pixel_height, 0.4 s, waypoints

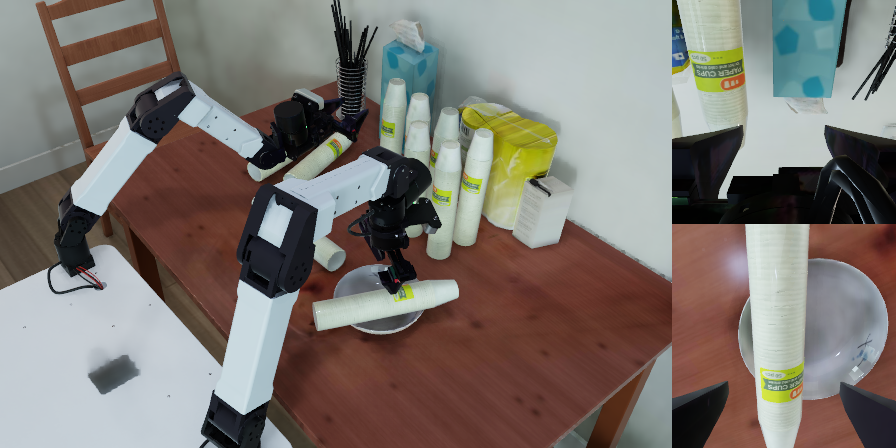R 88 845 883, 6 99 8, -24 -7 97, 80. L 37 780 1349, 72 -12 69, -69 2 72, 72. Camera 988, 0 64 77, 100 0 0

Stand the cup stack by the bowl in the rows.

R389281119491497506501 L328083228481494517506
